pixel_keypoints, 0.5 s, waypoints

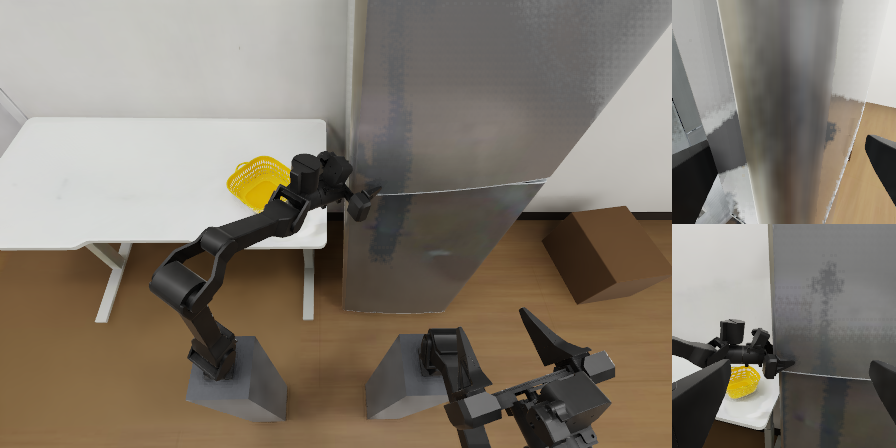R 199 129 427, -28 -81 51, 96 -22 17, 86. L 72 -113 820, 83 -35 44, 54 72 -44, 86. Camera 964, 3 -54 -84

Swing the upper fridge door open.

R715815500620671500694636500 L490468484546469478522422481
